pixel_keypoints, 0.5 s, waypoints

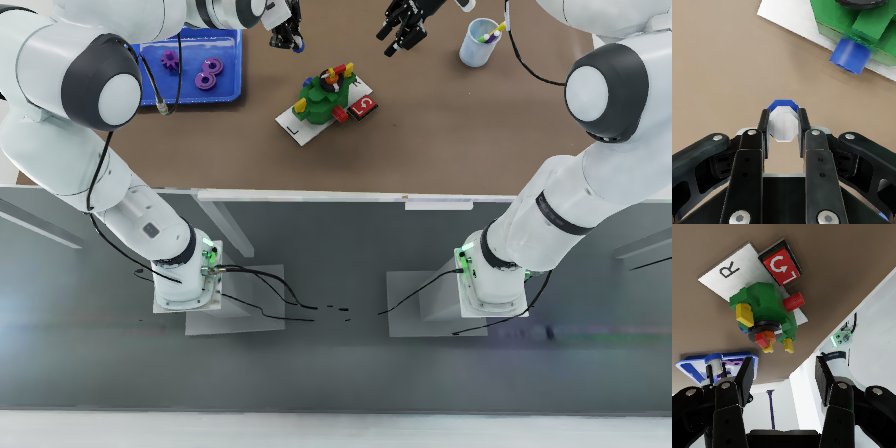R 115 -424 977, -61 50 61, 24 85 -46, 57. L -104 -476 1079, 28 17 95, -36 93 -6, 24. Camera 1001, 1 -31 -95

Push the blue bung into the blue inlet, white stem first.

R574179511525217485540256497 L448203431467250440471239436
